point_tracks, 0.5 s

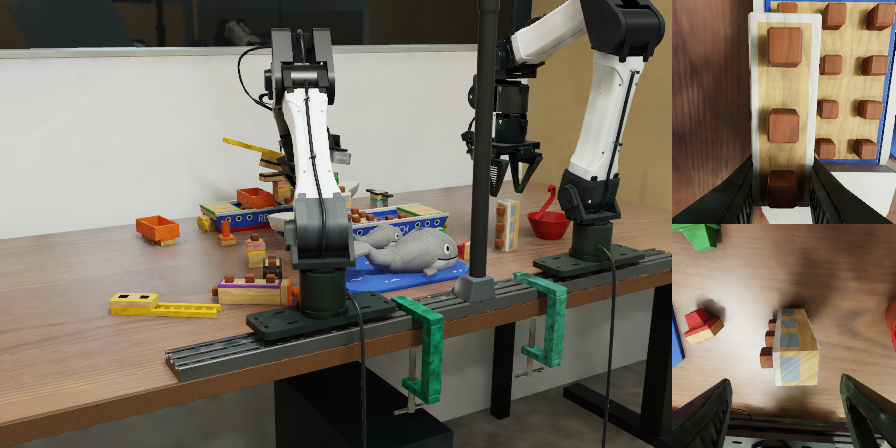R 326 -67 1330, 0 97 23, 82 -14 56, 67. L -49 -52 1397, 23 90 36, 47 22 -86, 32. Camera 379, 0 -97 -24
0: (510.3, 125.3, 1.303)
1: (491.1, 191.1, 1.306)
2: (522.2, 186.2, 1.355)
10: (296.2, 141.4, 1.354)
11: (317.1, 200.6, 1.375)
12: (305.9, 195.6, 1.419)

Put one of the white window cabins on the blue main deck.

0: (510.3, 125.2, 1.303)
1: (491.4, 191.1, 1.306)
2: (522.0, 186.2, 1.354)
10: (296.3, 143.8, 1.352)
11: (316.0, 202.5, 1.379)
12: (307.2, 198.6, 1.413)
